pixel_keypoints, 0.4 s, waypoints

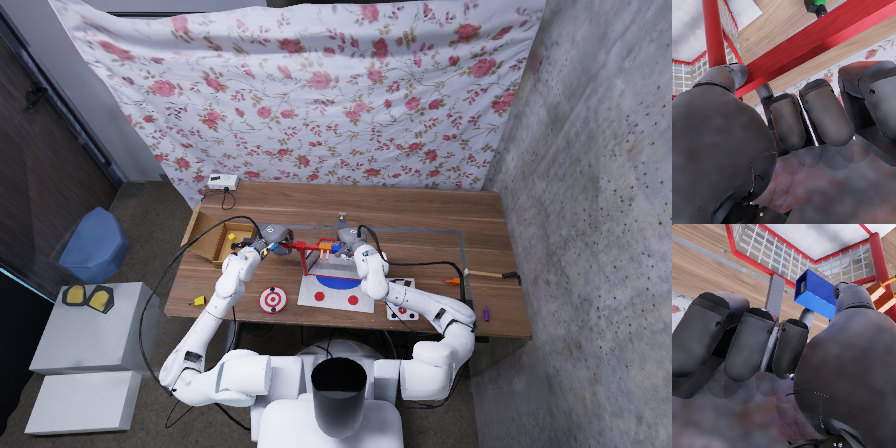R 9 94 1362, -24 48 84, -17 83 -53, 30, tips -40 -141 236, -39 -179 235, -13 -139 139, 5 -144 129, 24 -149 124. L -170 83 1389, 28 42 86, -5 -89 45, 9, tips -50 159 220, -51 177 222, -25 148 130, -6 152 122, 13 163 111. Camera 1426, -1 -57 -82

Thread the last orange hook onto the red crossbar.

R528496480522504487519526488i500501500 L443514500456529498456536502t500500500i500499500m500500500
